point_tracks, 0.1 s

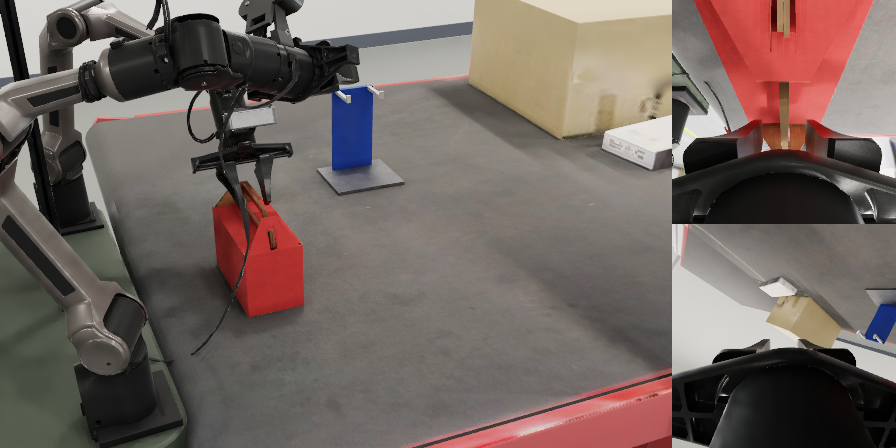R 5 -179 955, 66 4 75, -74 22 64, 26. L -130 -40 1221, 28 93 -23, 92 -19 34, 36. Camera 692, 0 -88 -47
0: (269.4, 59.6, 0.865)
1: (354.3, 72.2, 0.940)
2: (326.6, 85.0, 0.969)
10: (234.7, 129.5, 1.248)
11: (270.3, 195.6, 1.230)
12: (236.4, 201.9, 1.212)

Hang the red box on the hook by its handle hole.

0: (268.9, 55.3, 0.861)
1: (356.4, 66.2, 0.933)
2: (329.2, 79.5, 0.964)
10: (234.7, 129.5, 1.248)
11: (270.5, 195.5, 1.231)
12: (236.3, 201.9, 1.211)
